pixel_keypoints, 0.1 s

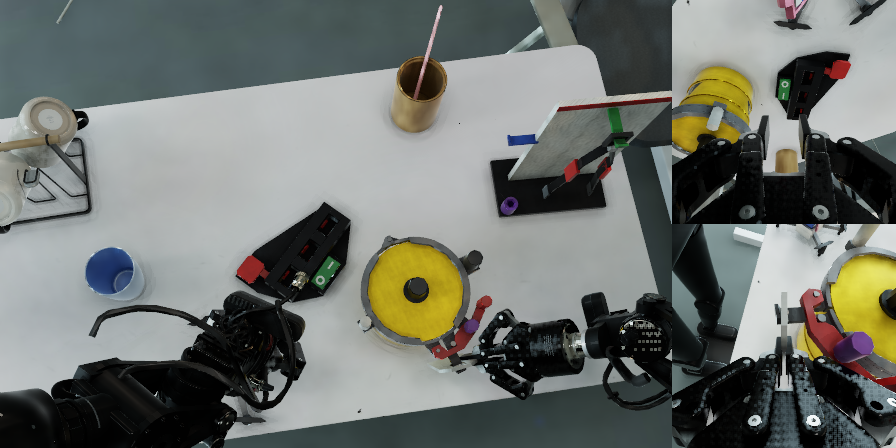R 198 201 1094, -75 23 62, -26 -96 4, 6. L -84 140 983, 21 -11 97, -87 -47 13, 29. Camera 1219, 0 -27 -96

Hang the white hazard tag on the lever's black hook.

R707688500636721500629684501 L408694500421641500454670500
